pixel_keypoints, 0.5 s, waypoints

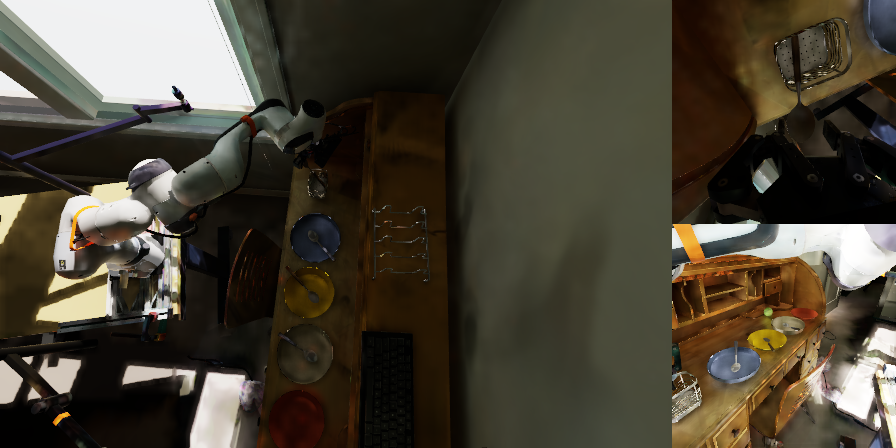R -130 -255 1226, -17 25 95, -50 81 -30, 50. Camera 1270, 0 -28 -96

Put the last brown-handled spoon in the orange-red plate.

R470387513473400510465417514
